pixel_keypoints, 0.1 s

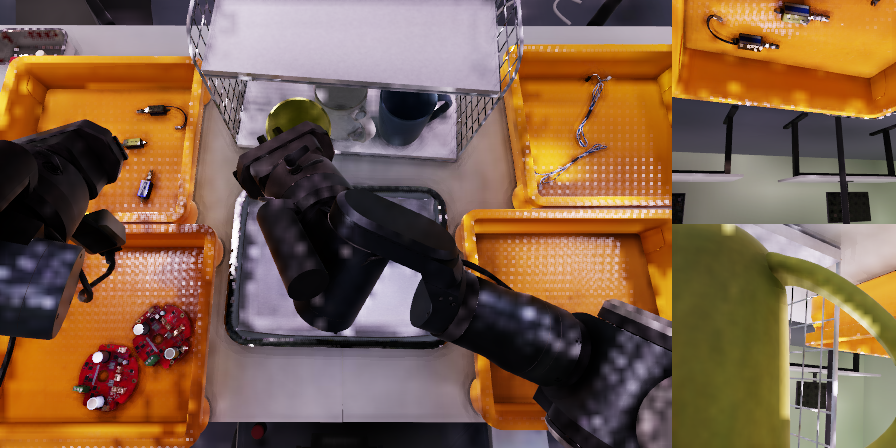R -88 -115 502, -40 -59 70, -87 48 -9, 10. L -304 -94 430, -27 -51 82, -94 33 -11, 36. Camera 602, 0 -28 -96

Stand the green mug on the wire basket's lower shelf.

R460431519439360515427370517 L201446500216392500268369501
